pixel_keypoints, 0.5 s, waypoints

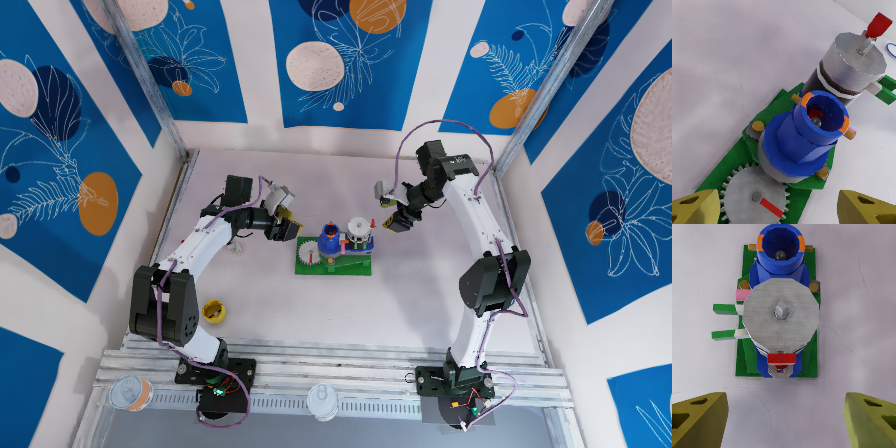R 134 -24 920, -64 39 66, 0 -86 51, 55. L -114 -6 953, 79 7 61, 49 53 -70, 55. Camera 991, 3 -55 -84

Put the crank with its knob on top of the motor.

R587456507552507502548468507 L400490510441508546419503533
